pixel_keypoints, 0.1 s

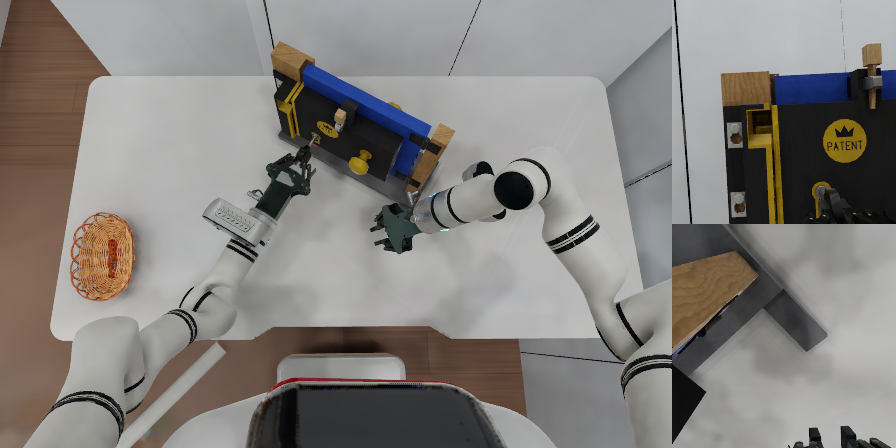R 83 20 793, -47 23 85, 30 95 -9, 20. L -61 -128 792, 49 -83 25, 87 48 -12, 8. Camera 872, 1 -25 -97

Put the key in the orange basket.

R584493500540499500547533500 L433480499471406499462398498
